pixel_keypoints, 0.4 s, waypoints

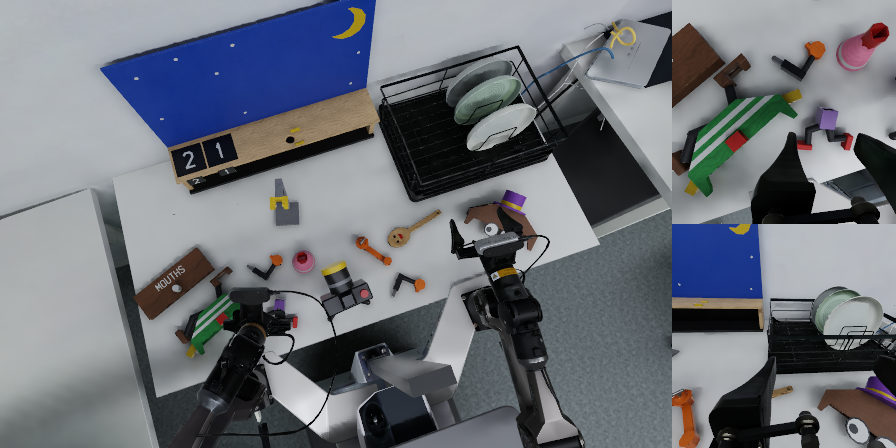R 317 -11 940, -22 -84 50, 97 -25 1, 102. L -167 207 966, 1 -11 99, 100 1 -1, 64. Camera 1080, 0 -28 -96

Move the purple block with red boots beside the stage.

R662564500 L417677510446655509408653509
